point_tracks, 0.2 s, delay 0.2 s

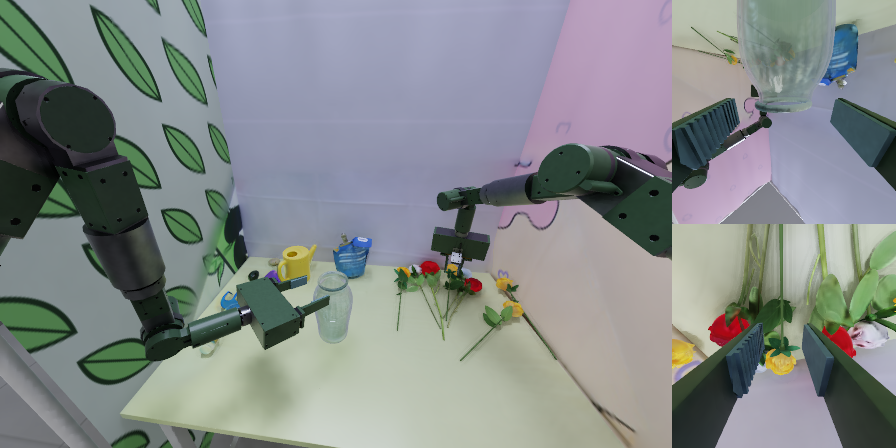R 403 156 791, 10 83 54, -89 -17 42, 35. L -56 159 543, 77 -13 62, -62 -33 71, 86. Base. Camera 557, 0 -91 -42
0: (459.0, 241.8, 0.726)
1: (461.2, 271.2, 0.780)
2: (443.7, 267.2, 0.803)
10: (263.6, 308.9, 0.469)
11: (301.1, 279.7, 0.581)
12: (325.8, 303.6, 0.505)
base: (0.000, 0.000, 0.000)

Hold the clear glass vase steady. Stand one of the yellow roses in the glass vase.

0: (457.5, 249.2, 0.759)
1: (458.0, 276.5, 0.815)
2: (444.4, 273.2, 0.834)
10: (278.5, 303.1, 0.489)
11: (312.0, 276.0, 0.602)
12: (337.2, 298.3, 0.526)
